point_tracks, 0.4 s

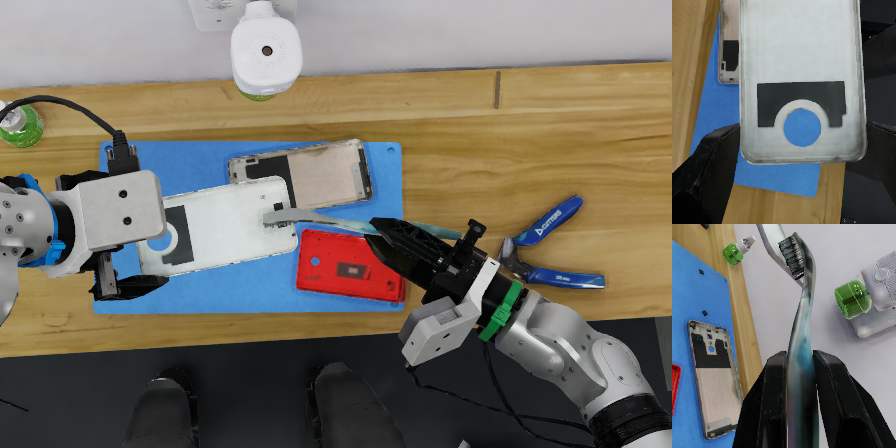R 39 9 711, -85 -51 16, 25 -65 -72, 15. L -159 12 684, 50 5 86, 20 96 -18, 69. Camera 864, 6 -17 -98
0: (498.1, 304.0, 0.692)
1: (373.8, 245.9, 0.724)
2: (385.0, 220.8, 0.699)
10: (34.3, 231.8, 0.581)
11: (158.9, 289.0, 0.676)
12: (142.4, 188.5, 0.692)

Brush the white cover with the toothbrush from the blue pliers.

0: (487.2, 266.6, 0.701)
1: (367.9, 204.8, 0.729)
2: (373.9, 190.1, 0.714)
10: (34.4, 231.8, 0.581)
11: (155.2, 265.4, 0.680)
12: (146.4, 211.3, 0.688)
